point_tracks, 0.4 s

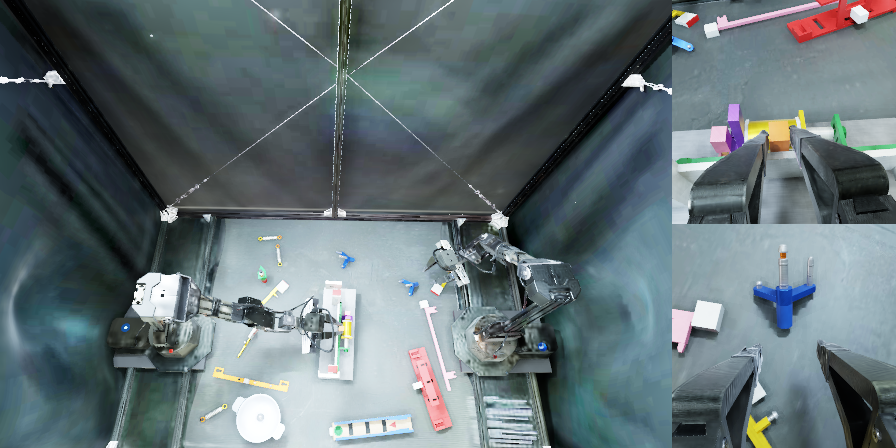R 302 169 1260, -69 52 51, -37 -85 37, 38. L 9 306 1137, 90 20 39, -5 93 -37, 13. Camera 1244, 2 -45 -89
0: (460.5, 258.8, 1.198)
1: (433.1, 284.2, 1.249)
2: (425.0, 268.2, 1.270)
10: (300.8, 324.2, 1.091)
11: (338.8, 334.4, 1.131)
12: (339.3, 322.6, 1.144)

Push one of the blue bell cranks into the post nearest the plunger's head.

0: (456.2, 261.4, 1.206)
1: (430.1, 288.3, 1.254)
2: (420.4, 268.8, 1.280)
10: (300.8, 324.2, 1.091)
11: (338.9, 332.0, 1.134)
12: (339.2, 325.0, 1.141)
